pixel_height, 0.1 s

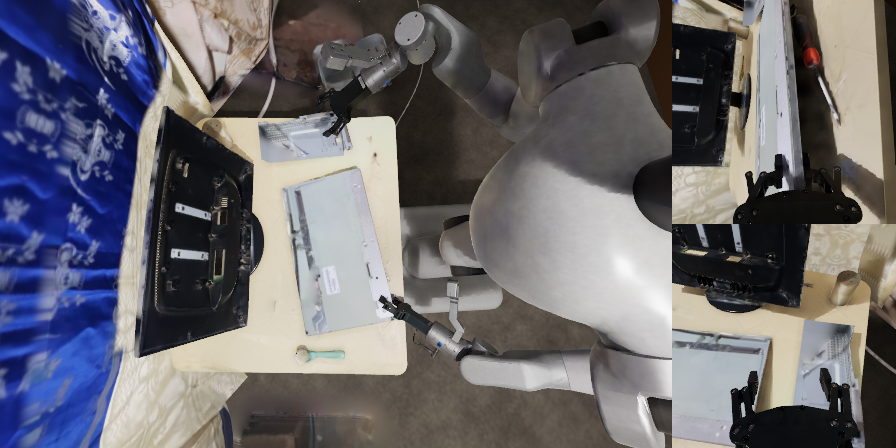R -32 606 390, -75 59 -30, -35 3 93, 70. L 141 787 -62, -77 37 53, 49 87 11, 21. Camera 839, 0 98 20, 100 0 0

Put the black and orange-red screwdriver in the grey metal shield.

L386300054500500500479
